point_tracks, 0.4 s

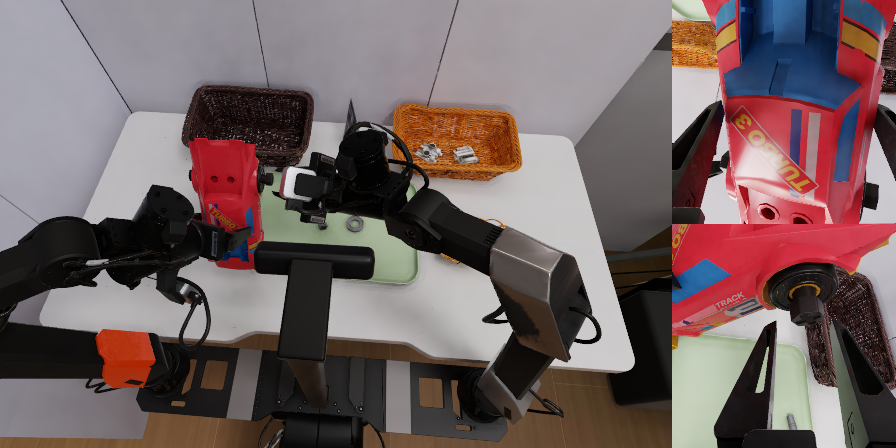R -91 -68 640, -85 -18 49, 17 -98 -6, 31. L -188 1 657, 36 -24 90, -92 -22 31, 90. Camera 799, 1 -49 -87
0: (343.9, 193.0, 0.581)
1: (277.8, 198.0, 0.641)
2: (283.0, 166.9, 0.638)
10: (170.2, 244.6, 0.549)
11: (196.8, 217.1, 0.675)
12: (251.7, 231.9, 0.640)

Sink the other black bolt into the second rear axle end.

0: (349.5, 192.4, 0.579)
1: (283.9, 189.4, 0.638)
2: (286.4, 173.9, 0.637)
10: (170.1, 244.6, 0.549)
11: (206.4, 219.7, 0.668)
12: (241.2, 229.1, 0.646)
